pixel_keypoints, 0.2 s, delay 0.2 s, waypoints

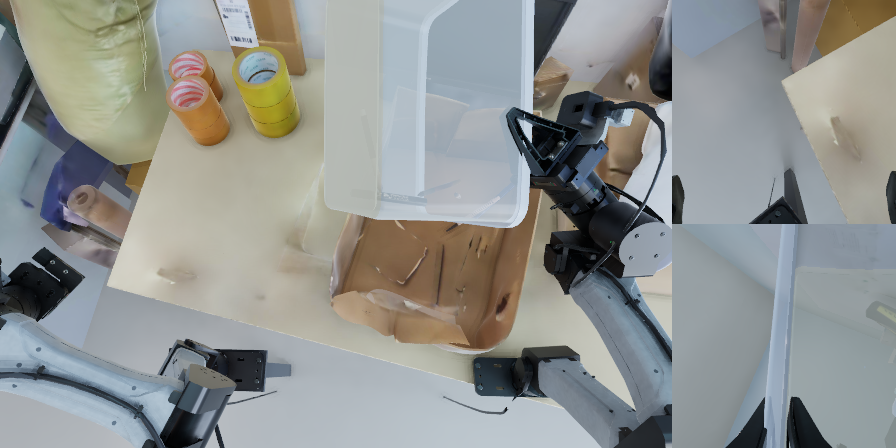R 210 -122 467, -73 -62 -28, -25 -14 96, 10. L -442 108 594, -33 1 94, 62 -75 23, 98. Camera 852, -7 -35 -93

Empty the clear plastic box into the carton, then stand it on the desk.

R737470500714349477700349456 L169633499236563499173656499
